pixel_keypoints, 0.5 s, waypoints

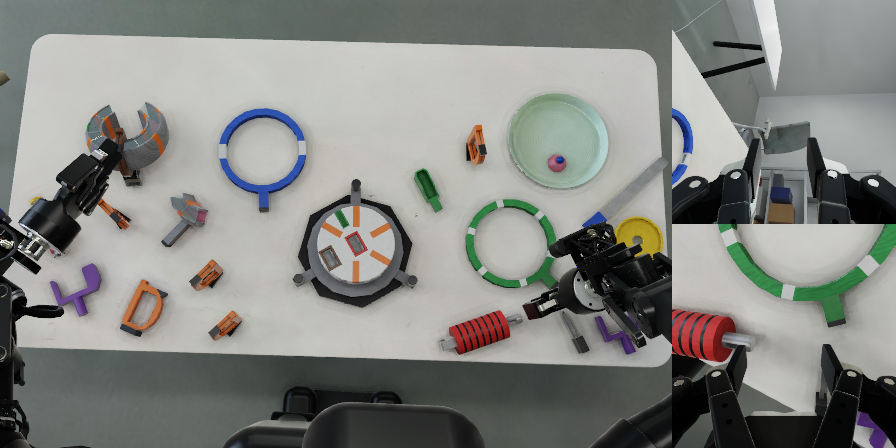R 364 133 1292, -19 22 96, 89 -36 27, 66. L -336 -106 1113, 53 -79 31, 14 -28 -95, 37. Camera 1358, 0 -21 -98

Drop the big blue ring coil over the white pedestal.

R740619497677640492722629497 L271470521330383533332409526
